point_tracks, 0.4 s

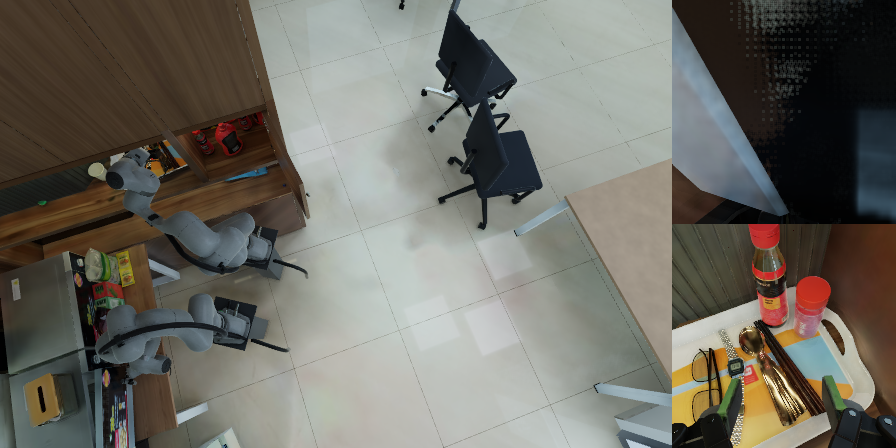R -837 -332 1695, -5 -51 86, 100 -8 2, 74. L -1118 691 1954, -90 4 42, -40 -41 -82, 0. Camera 2121, 0 -30 -95
0: (138.4, 159.3, 1.591)
1: (138.4, 150.5, 1.694)
2: (159.5, 149.0, 1.696)
10: (135.2, 360.5, 1.903)
11: (117.6, 357.6, 1.945)
12: (121.1, 358.1, 1.962)

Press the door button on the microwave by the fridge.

0: (138.4, 159.3, 1.591)
1: (138.4, 150.5, 1.694)
2: (159.5, 148.9, 1.696)
10: (137.4, 361.0, 1.887)
11: (119.8, 358.1, 1.930)
12: (123.2, 358.6, 1.947)
